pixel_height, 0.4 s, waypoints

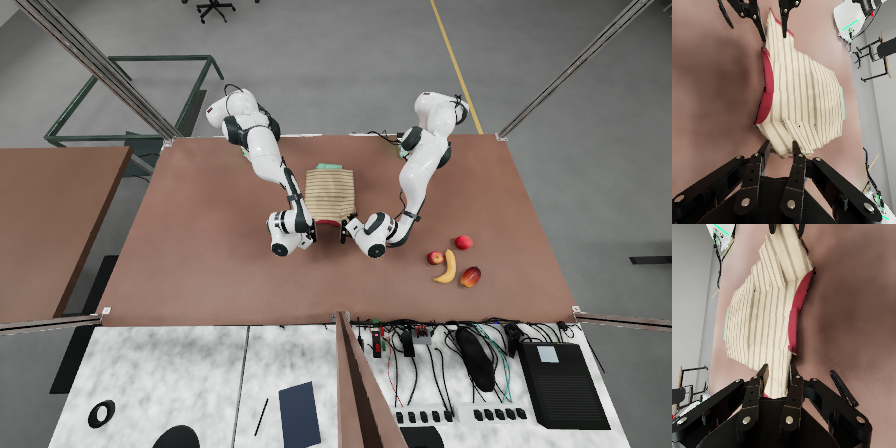R -152 990 390, 20 74 65, 10 64 -76, 38. L 75 968 378, -23 74 63, 7 -64 77, 39. Camera 1040, 0 94 35, 100 0 0

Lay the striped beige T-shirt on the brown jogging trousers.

R308220054500500500499 L349221076500500500499
